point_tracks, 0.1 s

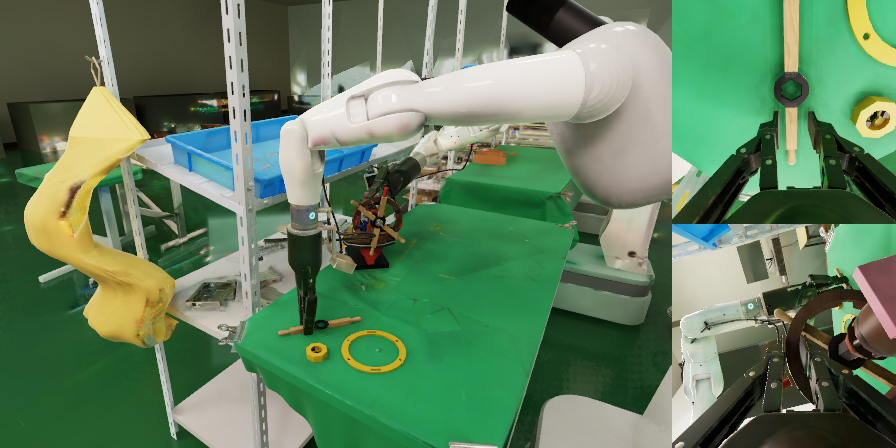R 94 -66 1065, -57 46 -68, 27 89 37, 16. L -67 230 903, -1 94 34, 30 33 -90, 31. Camera 551, 0 -94 -35
0: (392.6, 181.8, 1.146)
1: (369.6, 193.3, 1.058)
2: (372.8, 205.5, 1.072)
10: (305.5, 278.4, 0.862)
11: (309.1, 332.1, 0.881)
12: (303.9, 319.6, 0.926)

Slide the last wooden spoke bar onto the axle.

0: (392.7, 181.9, 1.146)
1: (370.3, 196.1, 1.061)
2: (372.1, 202.9, 1.069)
10: (305.7, 279.8, 0.864)
11: (309.2, 333.2, 0.883)
12: (304.1, 320.7, 0.928)
